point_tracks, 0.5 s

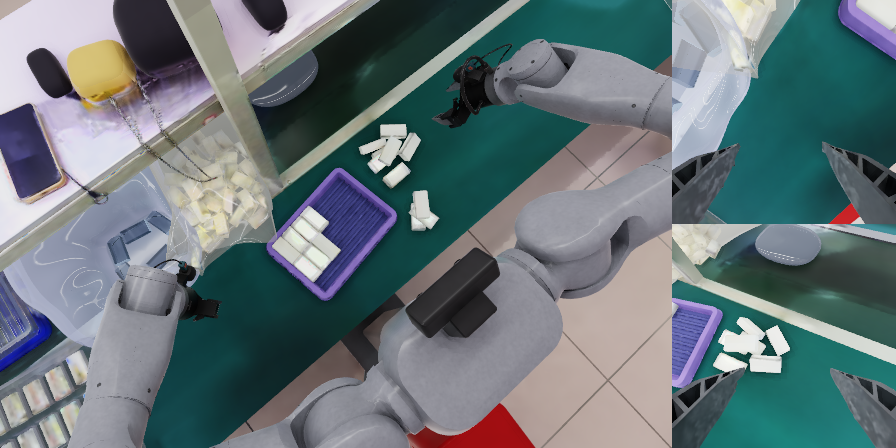R 249 -280 992, -49 -3 87, 46 -86 22, 82. L -308 184 939, 0 24 97, 98 19 -4, 81. Camera 1089, 0 -23 -97
0: (483.8, 91.4, 0.887)
1: (434.2, 121.5, 0.980)
2: (451.8, 86.5, 1.003)
10: (176.6, 304.8, 0.823)
11: (218.6, 312.1, 0.937)
12: (174.2, 303.2, 0.941)

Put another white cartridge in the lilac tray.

0: (450.7, 110.4, 0.930)
1: (406.4, 138.6, 1.022)
2: (426.5, 108.3, 1.052)
10: (176.6, 304.9, 0.822)
11: (218.8, 312.1, 0.937)
12: (173.8, 303.2, 0.941)
